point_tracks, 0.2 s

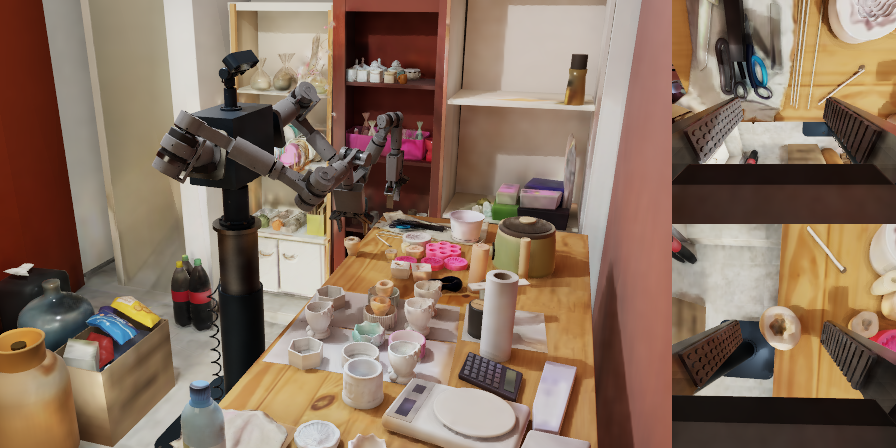R 58 25 2152, 10 74 67, 96 11 -27, 79. L 214 -75 2359, -1 93 37, -35 34 -87, 81. Camera 851, 0 -94 -34
0: (350.1, 204.6, 2.072)
1: (339.2, 229.5, 2.165)
2: (367.1, 232.9, 2.139)
10: (394.7, 173.3, 2.315)
11: (389.4, 208.3, 2.316)
12: (396.8, 199.9, 2.403)

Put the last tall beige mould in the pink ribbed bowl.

0: (349.6, 204.2, 2.075)
1: (338.7, 229.1, 2.168)
2: (367.0, 232.5, 2.141)
10: (394.7, 173.3, 2.315)
11: (389.5, 208.3, 2.316)
12: (396.8, 199.9, 2.403)
